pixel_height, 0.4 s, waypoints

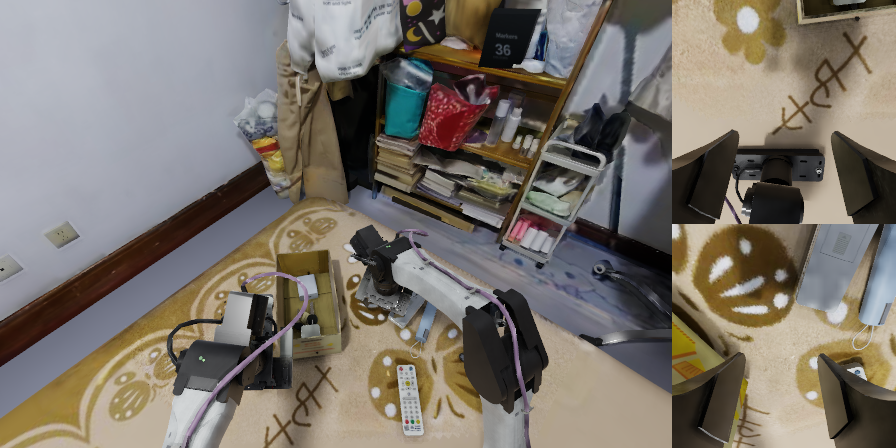R 106 763 457, 14 93 33, 90 2 -43, 66. L -151 677 261, -2 89 46, 100 1 1, 86. Camera 866, -1 72 70, 100 1 0

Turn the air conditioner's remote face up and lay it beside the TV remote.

R395299101513522503501 L259375189500500500501
